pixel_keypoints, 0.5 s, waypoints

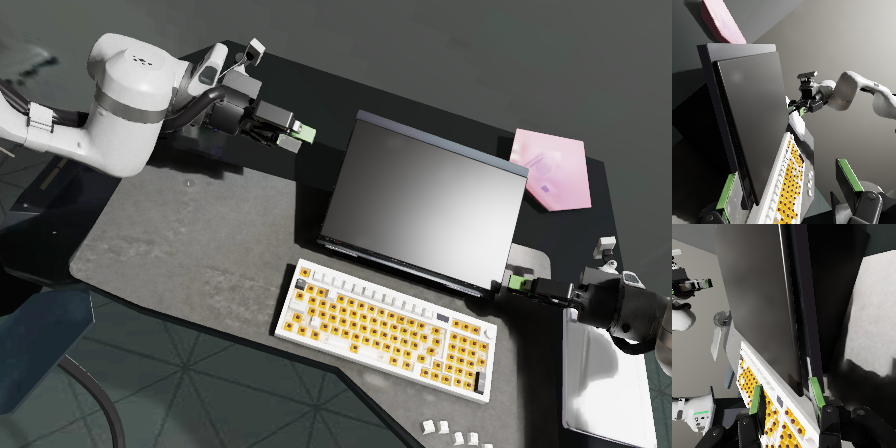R 324 110 969, -91 -21 34, 28 28 92, 45. L -49 -136 898, 89 35 28, 32 -5 -95, 88. Camera 864, 25 -53 -81

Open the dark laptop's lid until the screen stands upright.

R736614507667583504667593509 L404337500480370500463389500
